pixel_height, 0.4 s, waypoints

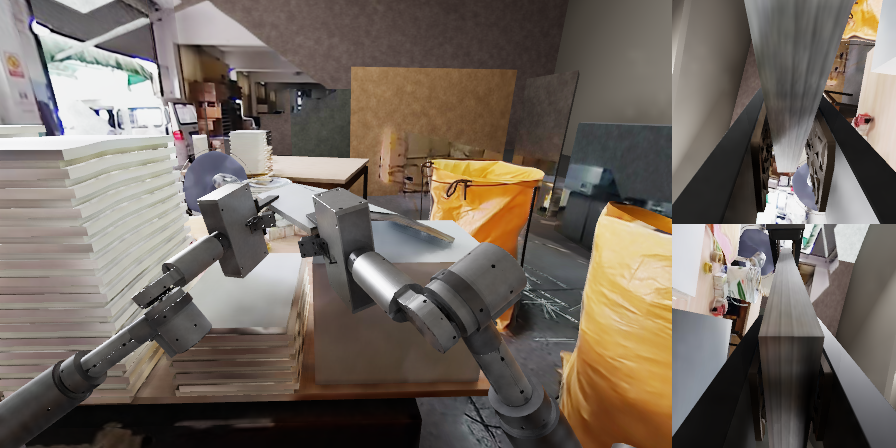R -32 171 513, -39 -1 92, -16 -98 -8, 14. L -133 175 646, 37 -15 92, 16 98 10, 14. Base. Camera 580, 0 32 95, 100 0 0

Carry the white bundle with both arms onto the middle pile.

R315214424503491497486 L265199418502492498486 B500500500
